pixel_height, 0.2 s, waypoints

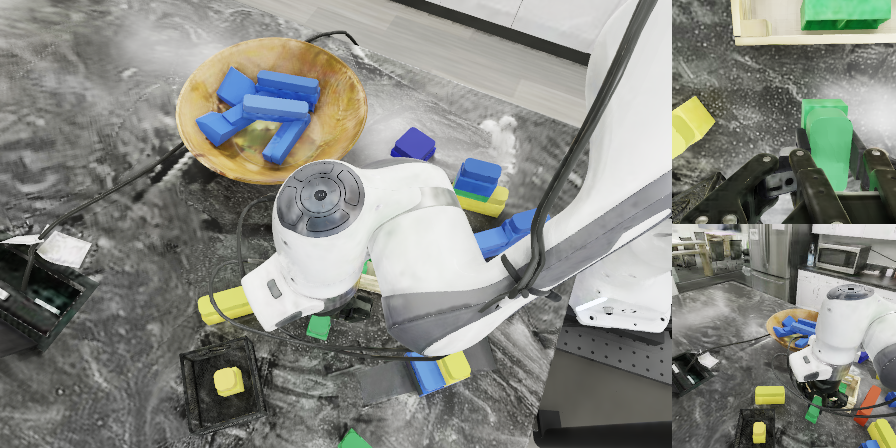R -16 636 175, -2 100 1, 96 2 -27, 31. Camera 697, 1 89 45, 100 -1 0

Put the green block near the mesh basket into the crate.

R330307087499501498470
